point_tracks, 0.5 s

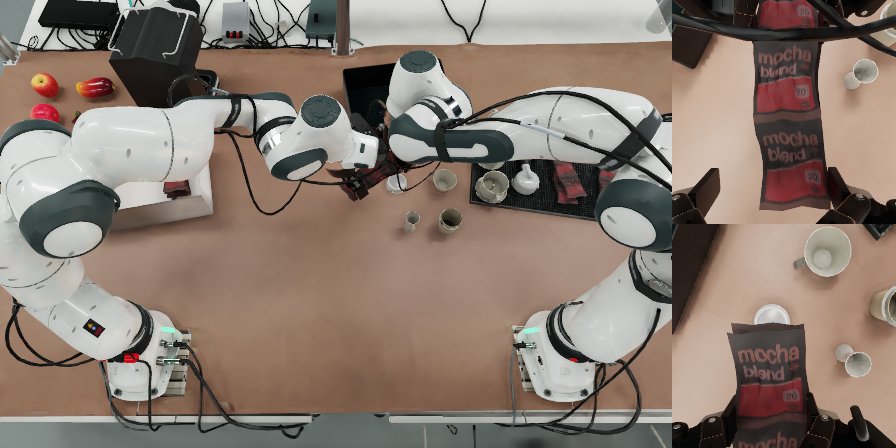R 146 -159 1152, -2 43 90, 60 73 -33, 57. L 33 -108 1114, 18 26 95, 57 76 -32, 89. Camera 1187, -1 -40 -92
0: (398.7, 135.1, 1.043)
1: (382.6, 153.2, 1.164)
2: (401.3, 173.3, 1.139)
10: (341.0, 162.6, 1.000)
11: (361.6, 197.3, 1.097)
12: (336.7, 165.7, 1.131)

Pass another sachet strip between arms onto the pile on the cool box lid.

0: (398.2, 133.7, 1.033)
1: (388.4, 156.1, 1.149)
2: (397.3, 166.0, 1.137)
10: (347.8, 166.2, 1.006)
11: (368.2, 200.5, 1.102)
12: (342.6, 169.7, 1.137)
